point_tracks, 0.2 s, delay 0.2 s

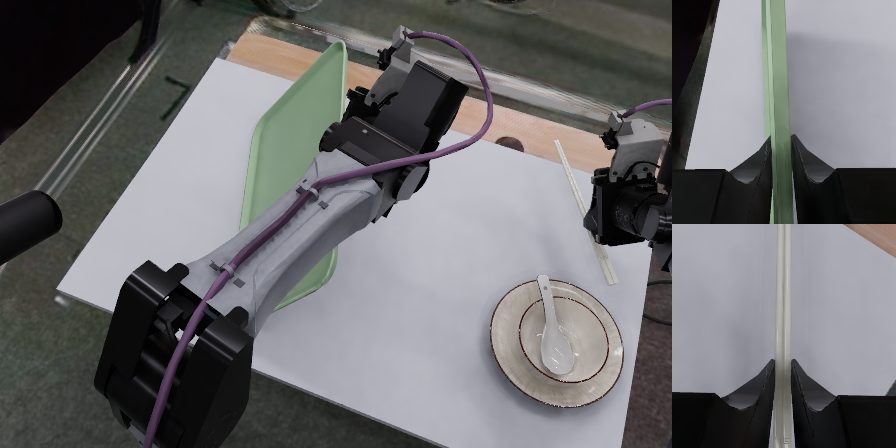R 369 -7 849, -11 -24 97, 99 -14 8, 11. L 0 -99 755, -26 -40 88, 87 29 39, 12. Camera 837, 0 -48 -88
0: (644.0, 240.8, 0.734)
1: (582.6, 220.3, 0.848)
2: (603.4, 217.3, 0.851)
10: (364.5, 178.3, 0.650)
11: (347.1, 151.0, 0.762)
12: (325.1, 142.3, 0.749)

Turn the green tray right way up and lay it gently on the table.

0: (643.9, 240.7, 0.733)
1: (586.4, 219.6, 0.848)
2: (599.8, 217.7, 0.850)
10: (398.8, 208.2, 0.703)
11: (360.3, 172.7, 0.804)
12: (349.4, 167.1, 0.793)
